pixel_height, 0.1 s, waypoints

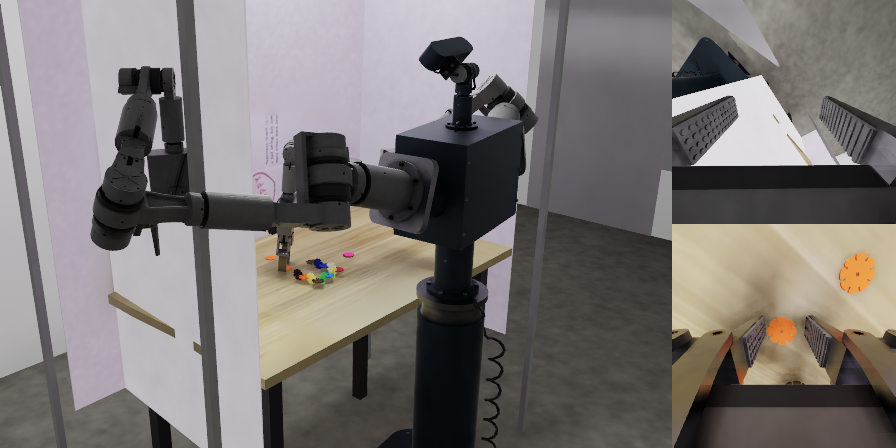R -149 826 1934, -8 100 1, 9 0 100, 43. L -294 529 1296, 0 100 1, -97 0 -22, 81. Camera 840, 0 34 94, 100 0 0

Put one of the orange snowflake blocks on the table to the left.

R284262016500500500489 L182252311
